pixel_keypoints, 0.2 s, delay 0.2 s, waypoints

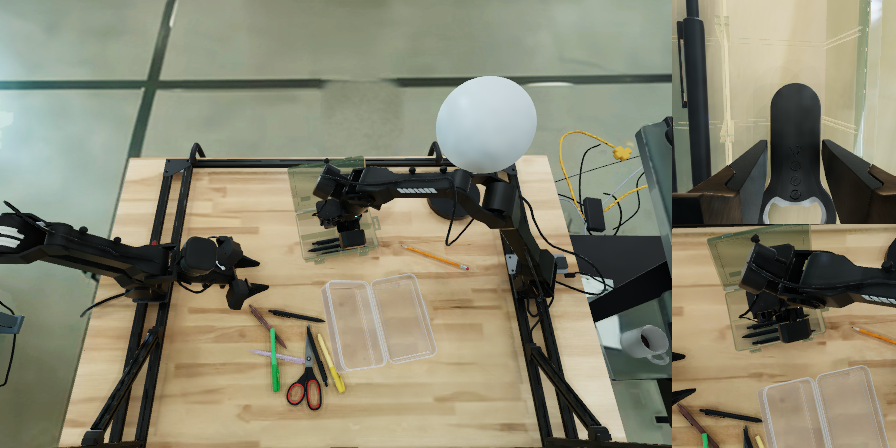R 10 -14 1087, -27 26 93, -18 -96 21, 29. L -189 126 1003, 81 14 57, -39 -59 71, 80. Camera 1005, 0 -43 -90

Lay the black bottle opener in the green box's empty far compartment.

R518472504505507502502477504 L375571500
